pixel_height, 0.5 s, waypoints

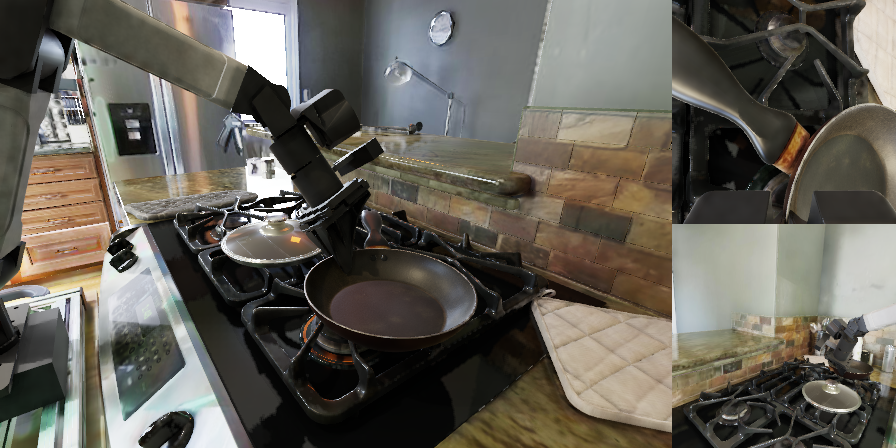R 12 227 431, 57 81 -11, 50 -45 -74, 3. Camera 307, 0 36 93, 100 -1 0

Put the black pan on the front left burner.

R316205164501475501497
